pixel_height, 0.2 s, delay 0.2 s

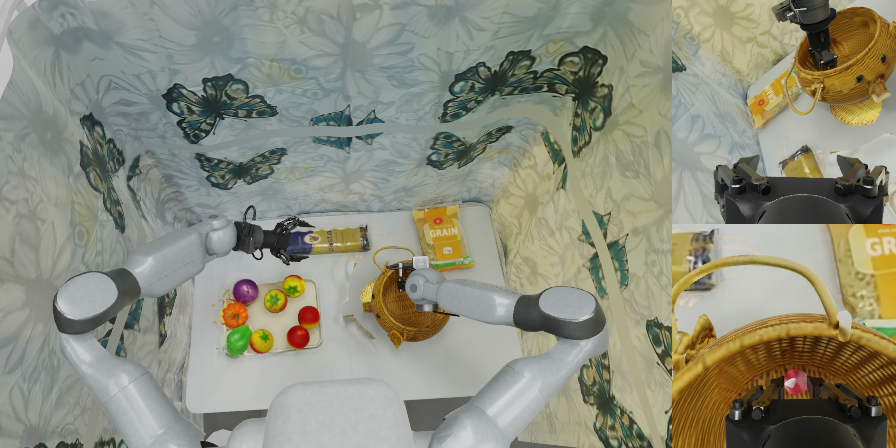R 196 1359 399, -3 95 31, 100 1 6, 27. L -96 1153 460, 76 62 19, -24 53 -81, 89. Camera 1386, -2 91 41, 100 2 0

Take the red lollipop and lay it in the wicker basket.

R407284023500499500518 L310242233500500500501
